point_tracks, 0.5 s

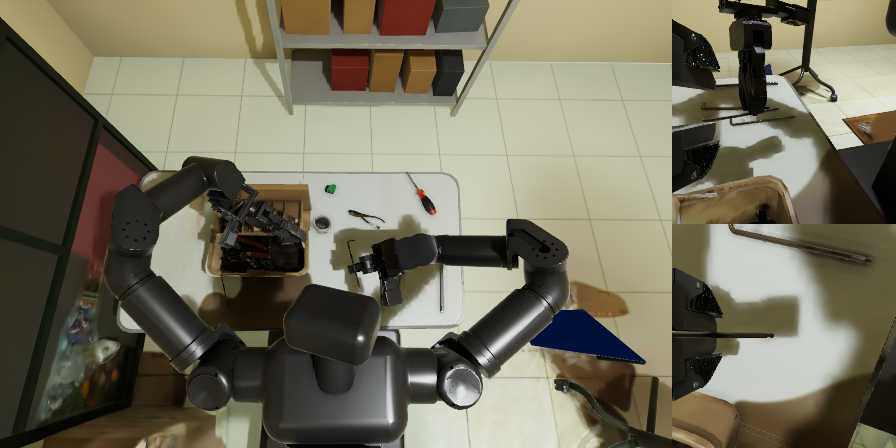R 67 147 1120, -34 25 91, -91 16 -39, 5. L -112 45 1017, 75 52 41, -55 14 82, 30. Camera 1223, 1 -32 -95
0: (372.3, 263.5, 1.011)
1: (359.7, 267.9, 1.125)
2: (352.9, 269.5, 1.115)
10: (264.9, 218.0, 0.967)
11: (294.7, 239.9, 1.037)
12: (302.5, 238.1, 0.996)

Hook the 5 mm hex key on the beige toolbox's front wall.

0: (367.7, 267.1, 0.983)
1: (347.3, 270.2, 1.087)
2: (342.3, 271.9, 1.076)
10: (274.3, 224.8, 0.961)
11: (301.2, 247.1, 1.036)
12: (310.9, 244.9, 0.998)
